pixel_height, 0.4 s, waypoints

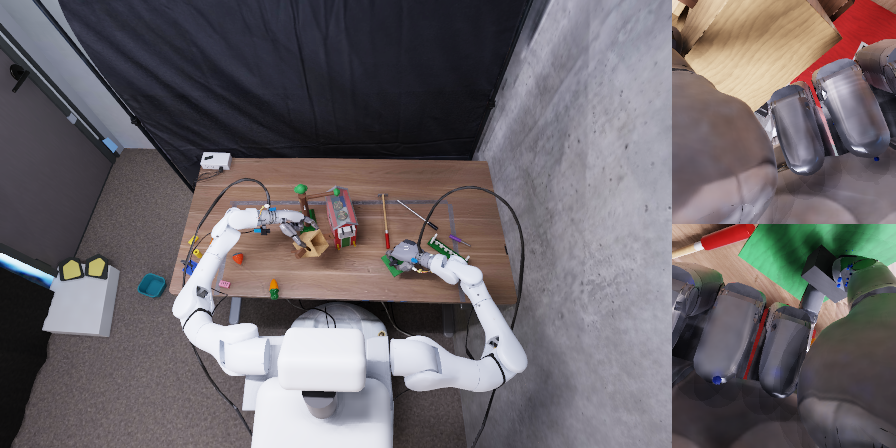R 210 1359 514, -14 99 5, 46 11 -88, 11, tips -52 -152 230, -51 -172 231, -28 -145 135, -6 -146 132, 13 -153 122. L -128 1229 564, 44 69 -57, 51 34 79, 69, tips -78 128 219, -82 213 219, -37 152 123, -16 154 121, 3 162 113. Camera 1455, -2 89 46, 100 2 0

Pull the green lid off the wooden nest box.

R402262072500501493489i500500500 L308239227500500500457t500500500i500499500
